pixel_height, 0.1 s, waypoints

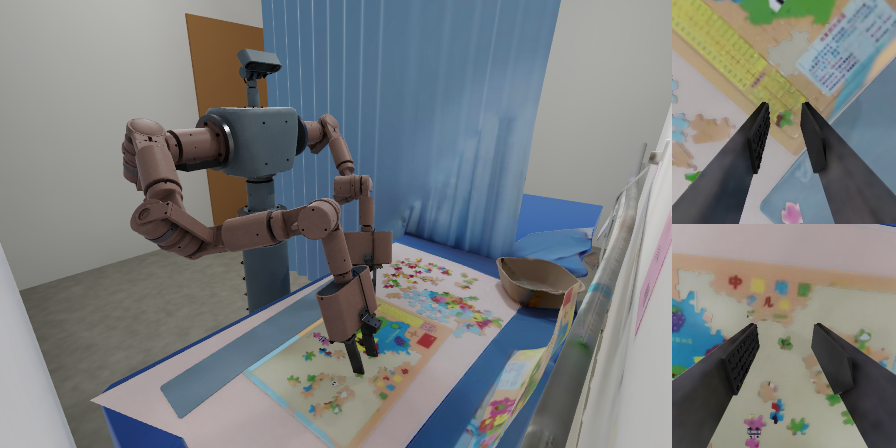R 61 507 554, 25 95 -17, -56 0 -83, 50. L 96 532 860, 2 95 -33, -100 1 -3, 29. Camera 557, 0 34 94, 100 0 0

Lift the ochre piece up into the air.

R364359049500500500501 L368285049500500500522
